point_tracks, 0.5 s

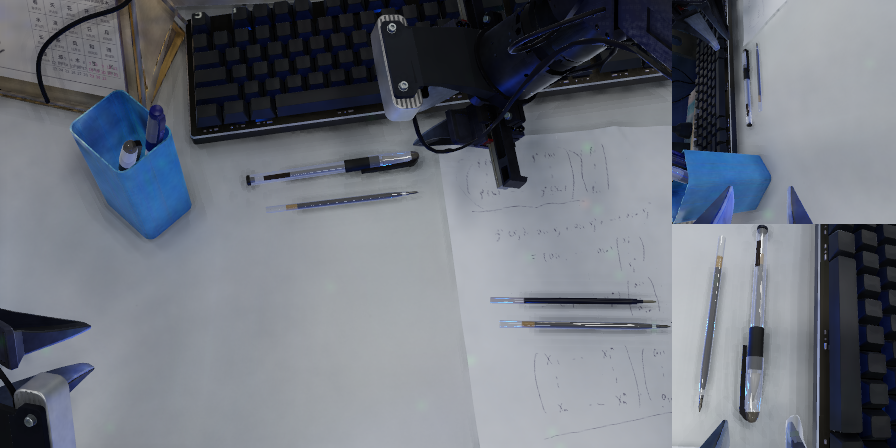R 72 -83 818, -57 35 75, -15 -93 32, 28. L -174 84 667, 69 -25 68, 1 94 34, 26. Camera 715, -6 -52 -85
0: (529.8, 51.7, 0.728)
1: (430.1, 148.8, 0.810)
2: (419.6, 95.9, 0.825)
10: (-107.4, 421.6, 0.585)
11: (75.6, 382.2, 0.674)
12: (68.8, 320.2, 0.659)

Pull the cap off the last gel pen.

0: (525.4, 69.8, 0.743)
1: (426.3, 165.1, 0.823)
2: (416.1, 112.6, 0.839)
10: (-107.3, 421.6, 0.585)
11: (75.7, 382.8, 0.674)
12: (69.0, 320.5, 0.659)
